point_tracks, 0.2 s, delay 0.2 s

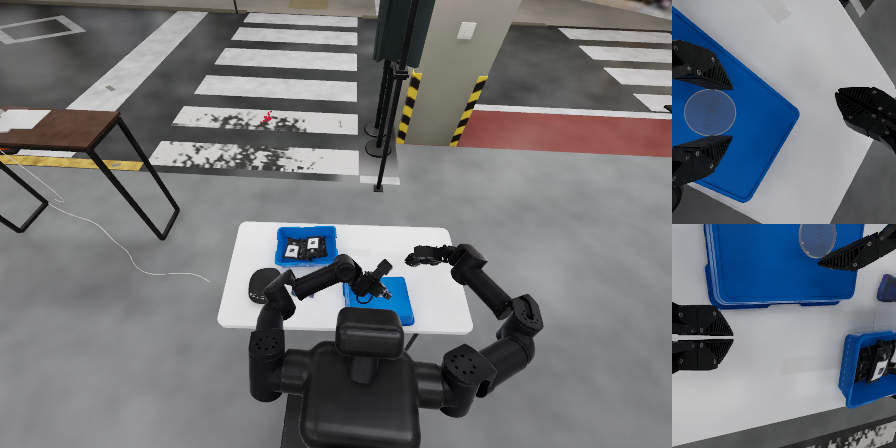R 344 178 1296, -43 29 85, 5 -94 34, 4. L 211 293 1229, 38 30 88, 61 64 -48, 56. Camera 1285, 3 -62 -79
0: (426.4, 256.6, 1.194)
1: (408.4, 263.8, 1.292)
2: (408.2, 258.9, 1.300)
10: (376.2, 286.2, 1.124)
11: (388.7, 295.2, 1.211)
12: (377.1, 282.6, 1.247)

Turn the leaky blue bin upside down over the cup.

10: (375.2, 289.9, 1.150)
11: (384.4, 295.0, 1.247)
12: (379.1, 289.2, 1.264)
